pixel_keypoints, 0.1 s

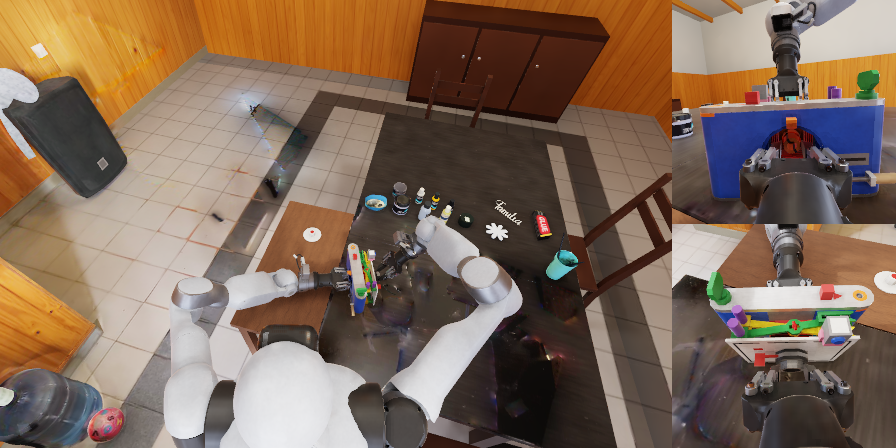R 162 199 1260, -52 59 62, -11 -77 63, 36. L 101 207 1260, 99 -3 15, 11 79 -61, 31. Camera 1162, 2 -63 -77

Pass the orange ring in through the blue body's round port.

R562553500542581509542574491 L492584499524592496522571501
